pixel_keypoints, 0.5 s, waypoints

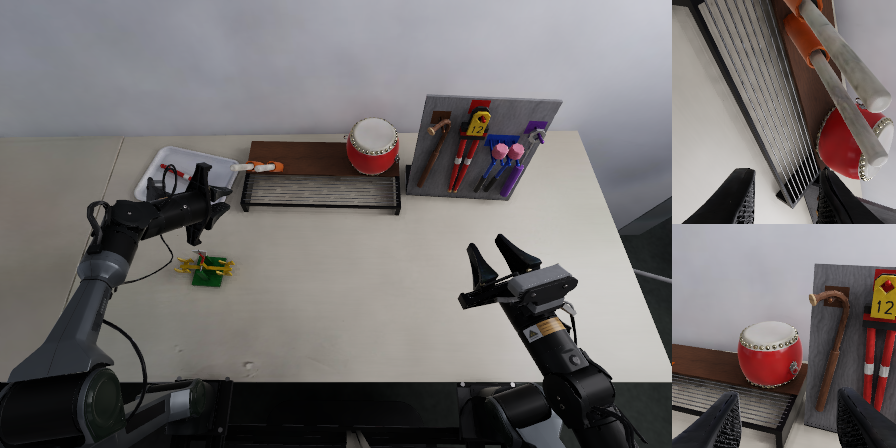R 248 40 576, -28 -78 56, 96 -26 12, 44. L -231 -52 727, 42 -26 87, 28 -88 -40, 26. Camera 850, -2 -45 -89

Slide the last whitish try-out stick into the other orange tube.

R695639500635544500668529499 L331534394380476405364497415
